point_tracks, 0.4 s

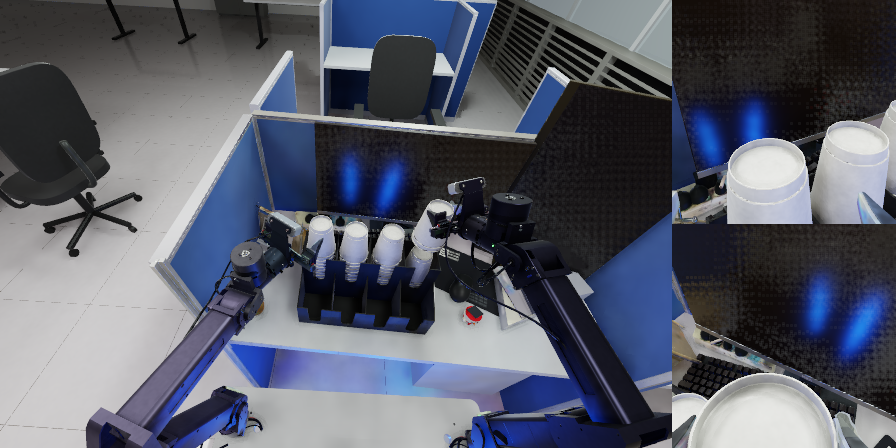R 259 -32 672, -34 -39 86, 94 -23 26, 63. L -77 24 693, 59 -57 58, 81 45 -38, 87. Camera 869, 3 -68 -74
0: (480.0, 231.2, 0.569)
1: (427.1, 214.9, 0.661)
2: (455.3, 207.4, 0.683)
10: (271.4, 264.2, 0.624)
11: (322.4, 243.4, 0.673)
12: (289.9, 223.9, 0.714)

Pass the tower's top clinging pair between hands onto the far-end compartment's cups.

0: (470.3, 247.6, 0.611)
1: (423.5, 228.6, 0.704)
2: (449.0, 222.0, 0.723)
10: (270.9, 264.6, 0.626)
11: (321.3, 243.3, 0.676)
12: (288.5, 224.3, 0.716)
